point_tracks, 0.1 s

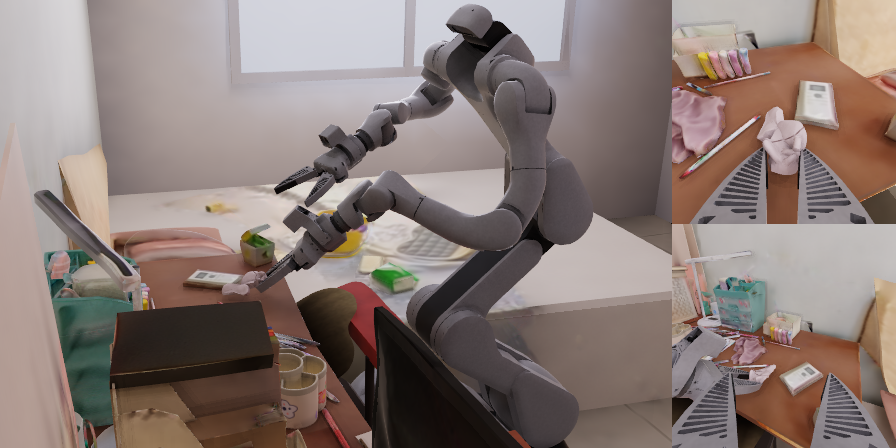R -111 -73 2017, -71 58 -40, -63 -27 72, 119. L -175 143 1923, -75 60 30, 10 -34 94, 41. Camera 835, 0 -94 -34
0: (326.0, 170.0, 2.066)
1: (309.3, 202.6, 1.967)
2: (277.2, 189.3, 2.068)
10: (300.4, 253.7, 1.888)
11: (266.9, 277.3, 1.952)
12: (262.3, 287.6, 1.894)

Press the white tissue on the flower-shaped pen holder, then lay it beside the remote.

0: (326.9, 167.4, 2.085)
1: (308.9, 199.2, 1.987)
2: (278.5, 186.3, 2.091)
10: (298.0, 259.5, 1.897)
11: (264.5, 283.1, 1.959)
12: (260.1, 293.0, 1.904)
